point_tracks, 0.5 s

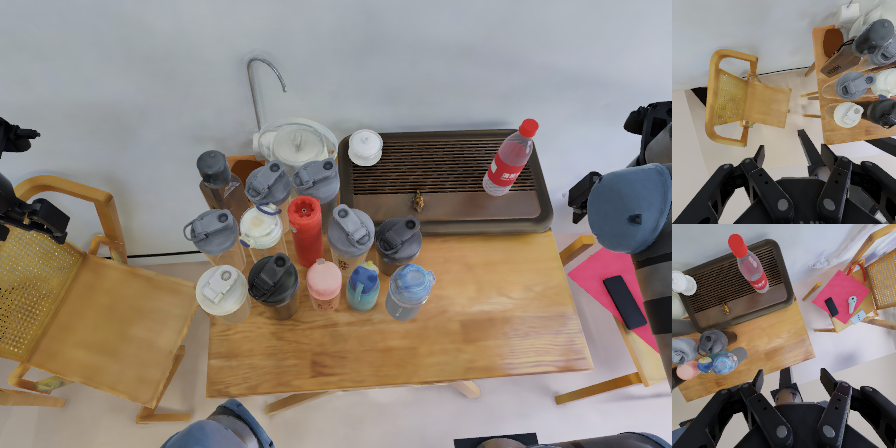R 409 2 710, 0 45 89, 96 24 -12, 87. L -458 20 709, -1 45 89, 100 6 -2, 87. Camera 997, 0 -45 -89
0: (652.5, 183.8, 0.603)
1: (568.6, 216.9, 0.716)
2: (641.4, 234.0, 0.703)
10: (-17.6, 197.7, 0.602)
11: (69.8, 239.5, 0.708)
12: (0.8, 235.0, 0.711)

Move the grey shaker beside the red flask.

0: (656.7, 186.9, 0.600)
1: (571.7, 220.0, 0.714)
2: (644.9, 236.6, 0.701)
10: (-17.4, 197.7, 0.602)
11: (70.2, 239.4, 0.708)
12: (0.8, 235.0, 0.711)
